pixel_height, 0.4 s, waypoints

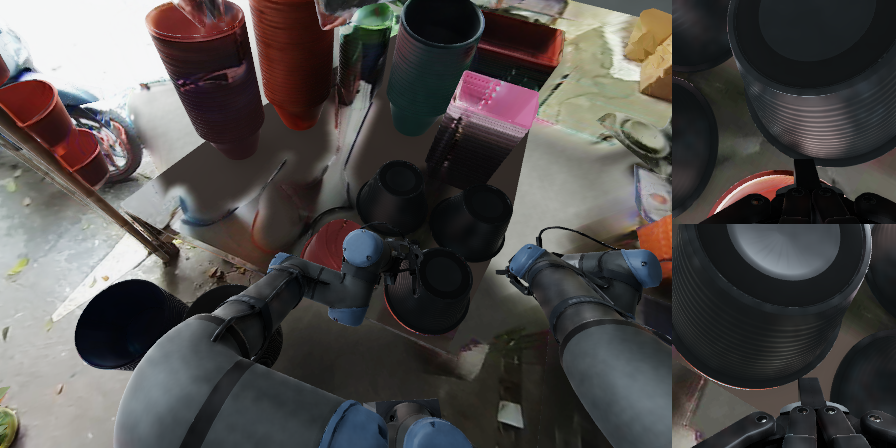R 495 813 282, -41 87 27, 7 -26 96, 0. L 193 814 305, 43 88 21, -6 26 -96, 0. Camera 1070, 2 88 47, 100 -2 0

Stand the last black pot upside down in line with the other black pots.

R486279191500500500500 L396272191500500500500
